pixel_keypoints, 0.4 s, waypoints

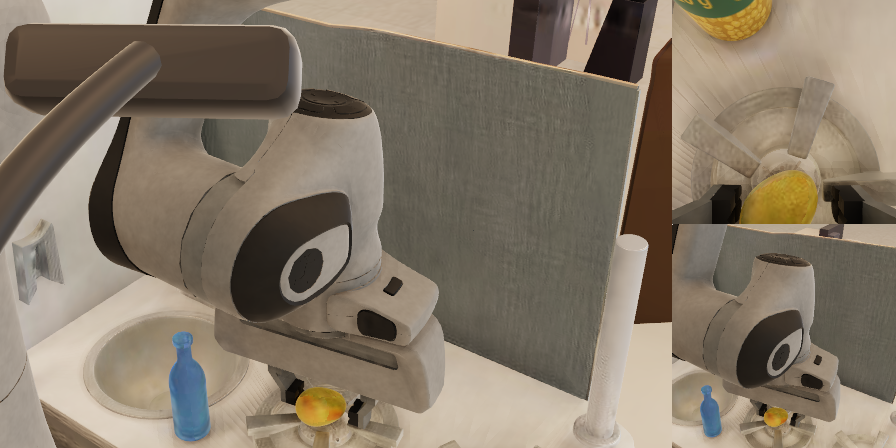R -9 154 803, 0 85 52, 90 23 -37, 51. Camera 590, 0 -85 -53

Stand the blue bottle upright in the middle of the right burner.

R489592497454742497527779497
